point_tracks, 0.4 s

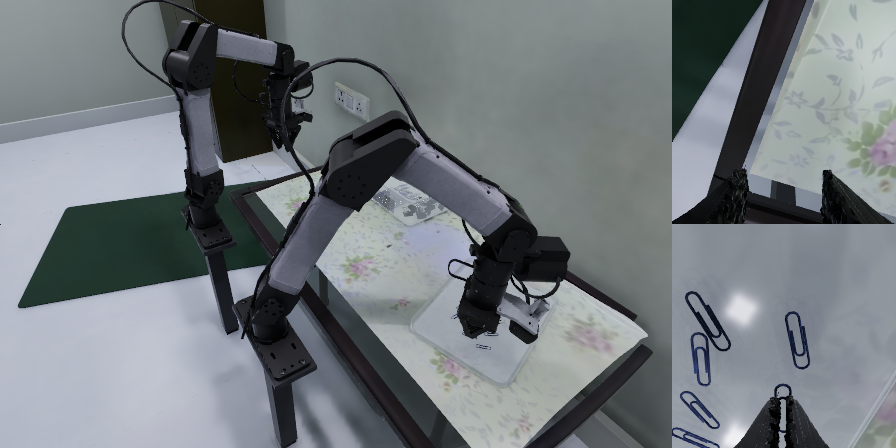R 249 198 746, -3 80 59, -44 52 -73, 6. L -147 -222 1150, 0 81 59, 78 37 -50, 36. Camera 631, 0 -80 -59
0: (487.6, 285.0, 0.675)
1: (472.5, 326.7, 0.755)
2: (469.7, 336.6, 0.737)
10: (280.9, 104.6, 1.079)
11: (291.2, 148.8, 1.136)
12: (277.2, 143.4, 1.164)

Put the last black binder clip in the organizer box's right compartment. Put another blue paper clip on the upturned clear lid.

0: (489.5, 283.9, 0.670)
1: (475.1, 326.9, 0.748)
2: (473.0, 334.8, 0.734)
10: (281.0, 104.6, 1.079)
11: (291.2, 148.7, 1.136)
12: (277.2, 143.4, 1.164)
